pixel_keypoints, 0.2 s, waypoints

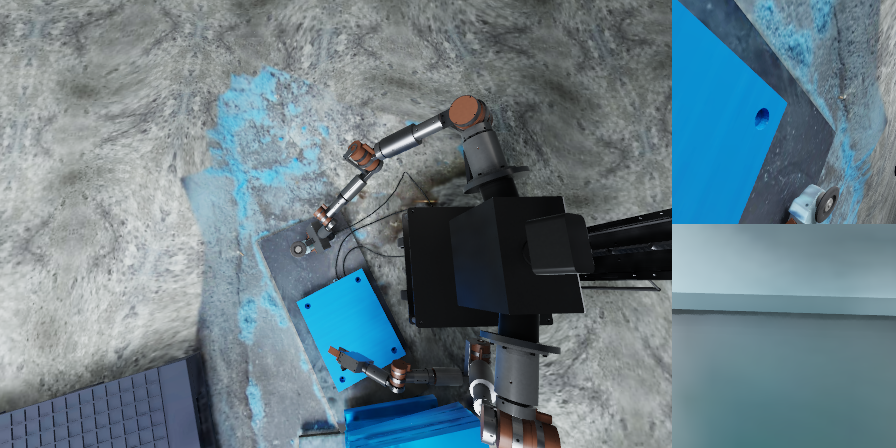R -127 105 1447, -39 37 84, -45 -88 18, 57. L 2 538 1193, -78 -18 61, -52 -37 -77, 67. Camera 1497, 0 -21 -98

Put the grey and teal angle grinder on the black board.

R483519501477535504474525499 L524708500496688504505689496
